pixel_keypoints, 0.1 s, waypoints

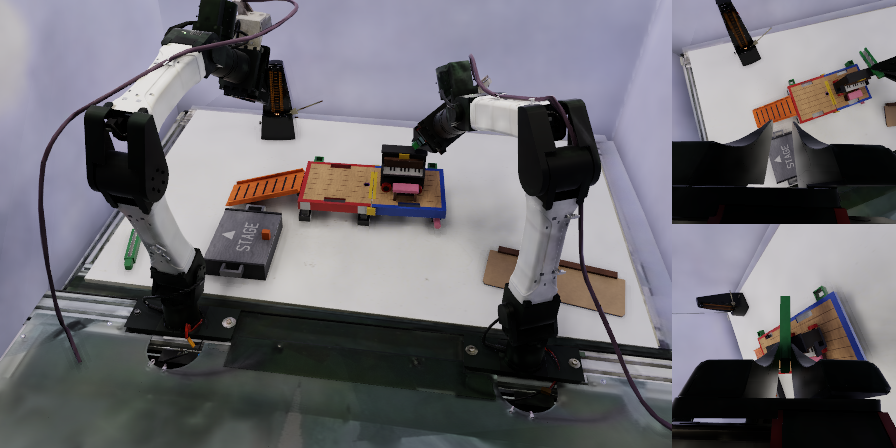R 183 -180 1309, -12 -1 99, 62 78 9, 16. L -153 -256 1212, 39 -3 92, 90 23 -37, 30. Camera 863, 0 -77 -63

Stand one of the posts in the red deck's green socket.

R587359472563353471568364472 L387306492438322484415321491
